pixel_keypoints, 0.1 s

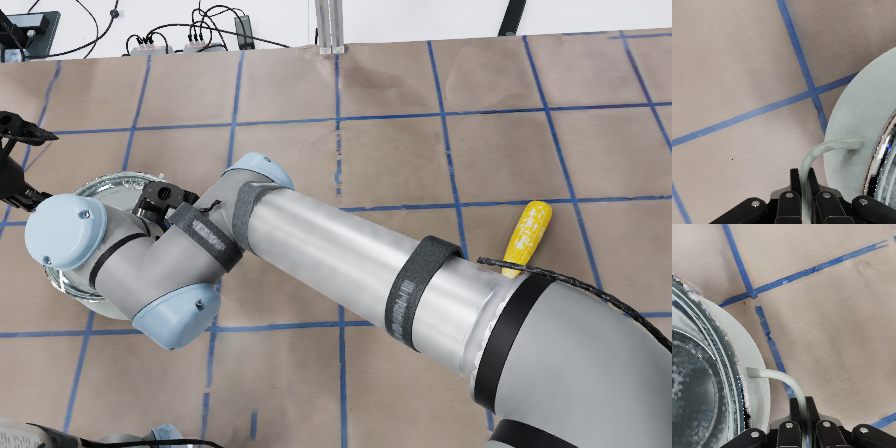R -229 66 731, 12 19 97, 95 27 -17, 8. L -521 -18 787, 4 43 90, 95 27 -17, 8. Camera 808, -5 -43 -90

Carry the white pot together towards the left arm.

R335550526364560521374565523 L172442521224494519215489517
